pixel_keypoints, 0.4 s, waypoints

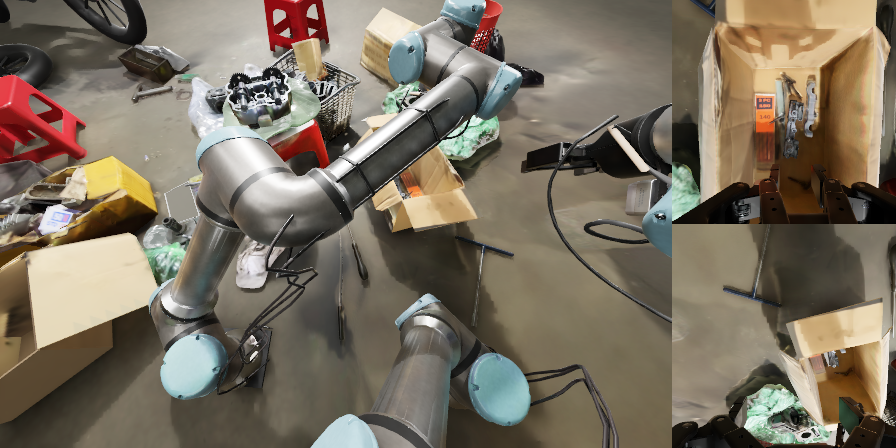R 395 -103 415, 8 -4 100, -100 -6 7, 88. L 246 -257 690, 2 46 89, -97 23 -9, 35. Camera 758, -3 -45 -89

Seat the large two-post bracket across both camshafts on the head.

L574400717558436689574433685
